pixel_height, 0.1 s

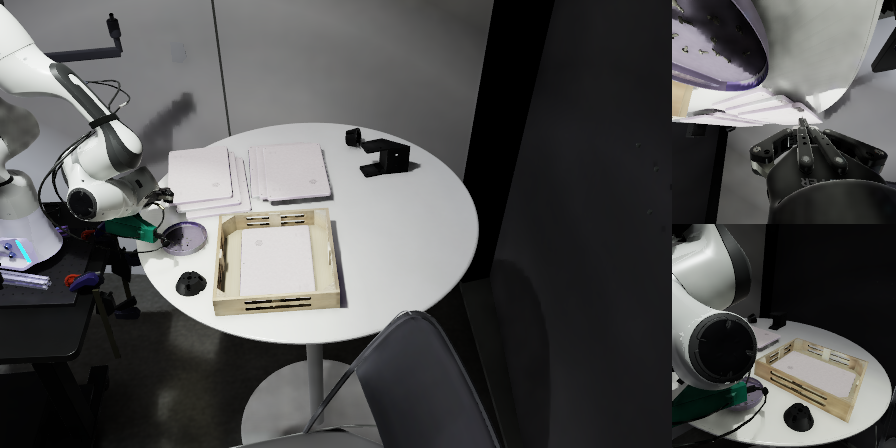R -454 945 1245, 23 53 81, -96 -2 29, 2. Camera 1006, 0 65 76, 100 0 0

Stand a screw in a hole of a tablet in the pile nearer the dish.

R168195051498498499499
